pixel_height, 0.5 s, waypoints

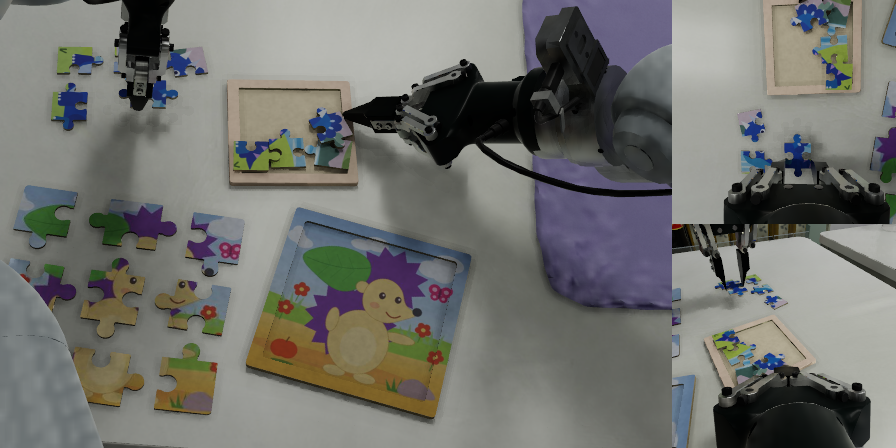R 105 838 628, -75 57 34, 41 0 91, 0. L -76 817 626, -8 100 0, 4 0 -100, 28. Camera 851, 9 85 52, 99 -11 0

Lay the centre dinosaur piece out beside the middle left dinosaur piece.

R353117011500500499500 L123095022501500501493
